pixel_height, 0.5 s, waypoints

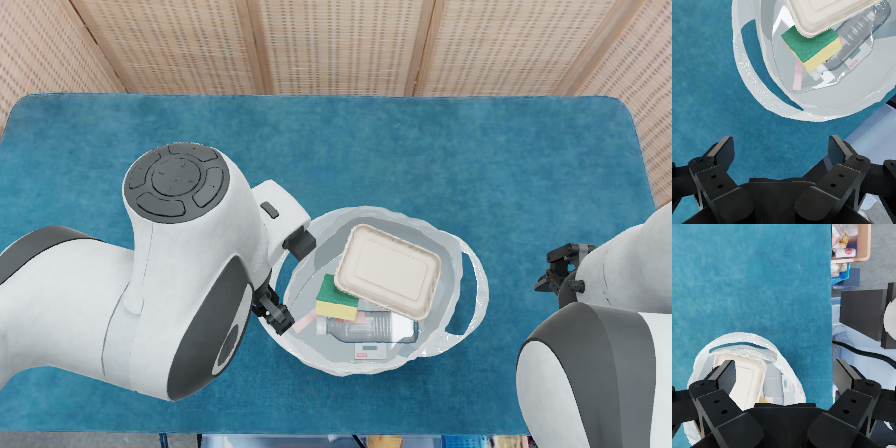R 248 534 93, 0 100 0, -8 0 -100, 85. L -106 601 147, 0 100 1, 69 1 -72, 85. Camera 848, 0 92 38, 100 -1 0

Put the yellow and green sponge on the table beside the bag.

L336291186499427499500
